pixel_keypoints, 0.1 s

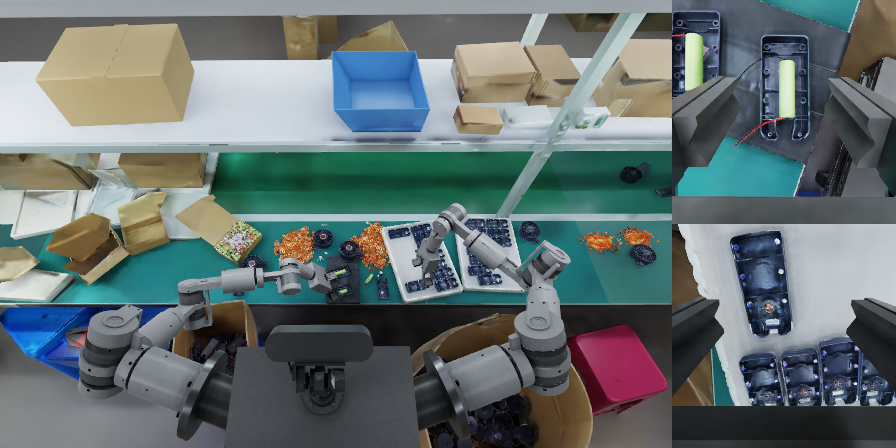R 333 199 1471, 0 55 83, -12 -83 55, 74. L 5 250 1468, 45 36 82, 32 79 -52, 56. Camera 1439, -1 -54 -84

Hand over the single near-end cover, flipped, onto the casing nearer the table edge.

R590555511588592511580560510 L487584500504610498498580502
